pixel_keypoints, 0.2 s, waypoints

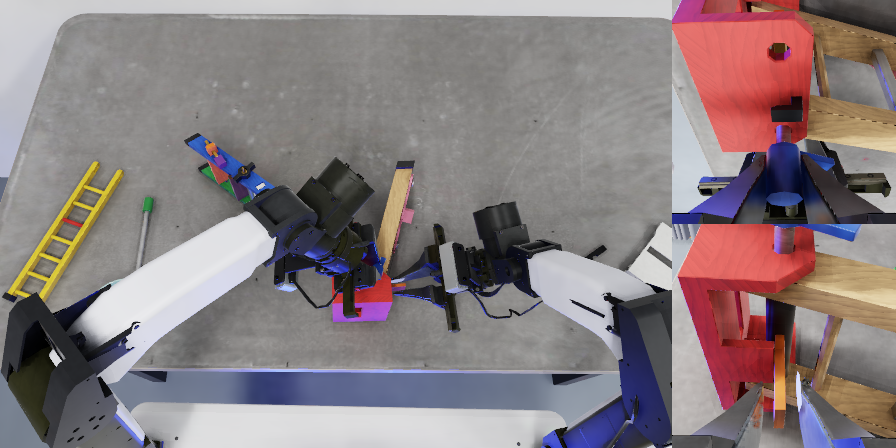R 102 100 811, -86 25 45, -6 -91 40, 17. L 57 67 730, 51 36 78, 0 -91 41, 17. Camera 839, 0 -41 -91

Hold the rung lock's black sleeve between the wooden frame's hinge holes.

R637568501565612498562575502 L498533514539564508539583517
